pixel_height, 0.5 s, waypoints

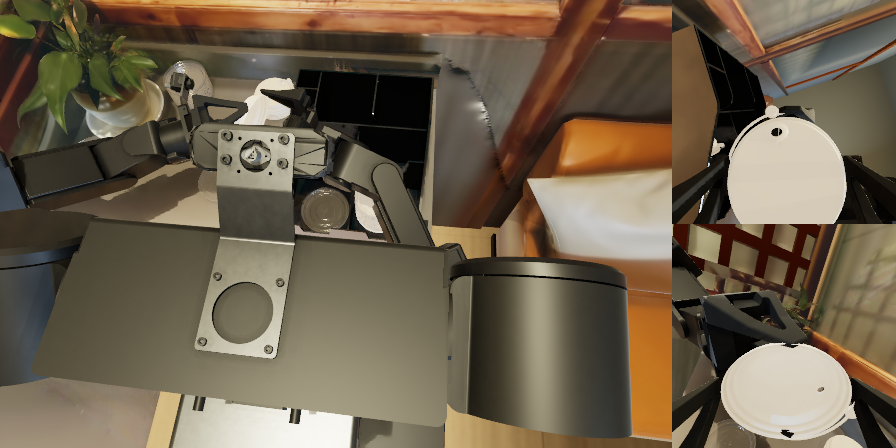R -169 561 426, -90 -17 41, 44 -27 85, 99. L -181 563 435, 96 -5 26, 4 -95 -32, 87. Base. Camera 773, -6 92 40, 100 7 0

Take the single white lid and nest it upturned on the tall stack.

R256123208499501499495 L247119210500500500496
